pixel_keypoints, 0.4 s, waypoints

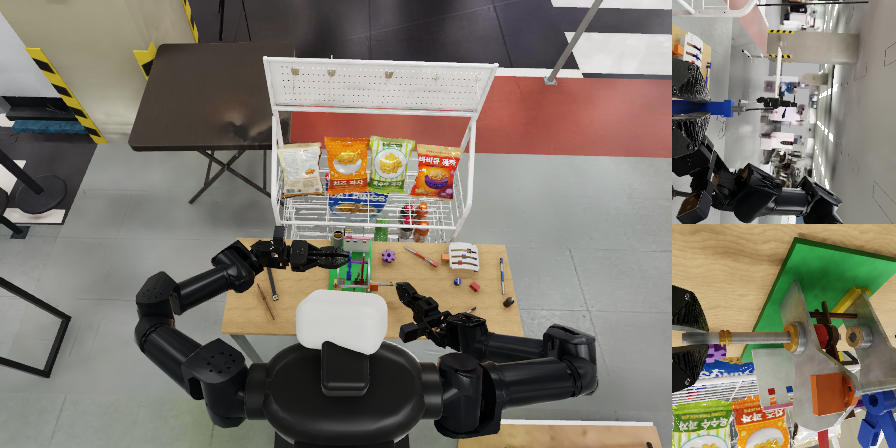R 212 210 1351, -47 -45 76, 3 -87 -50, 11. L 32 101 1185, 100 5 -2, -5 83 -55, 12. Camera 1347, 1 -50 -86

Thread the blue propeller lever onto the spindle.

R585625500562596498563589502 L471551519510558522511550516
